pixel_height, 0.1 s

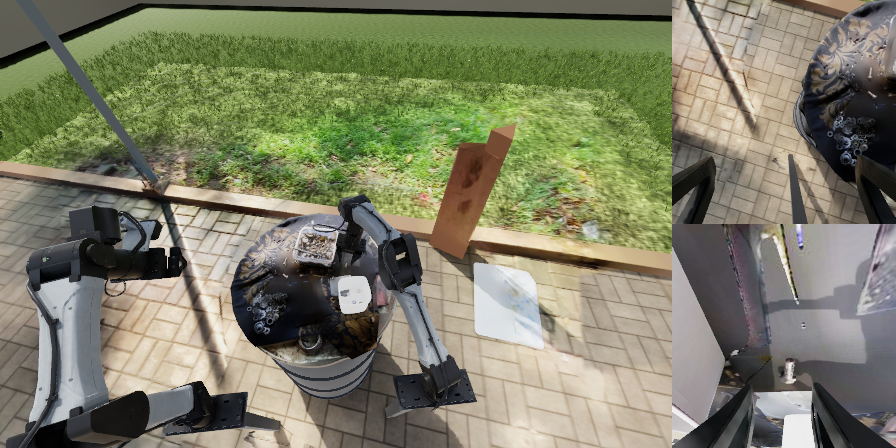R 14 840 507, -22 94 -26, 97 17 -20, 40. L -441 557 328, -6 87 48, 99 1 10, 98. Camera 877, -2 78 63, 100 3 0

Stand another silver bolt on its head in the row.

R347262020500500500498 L162265320
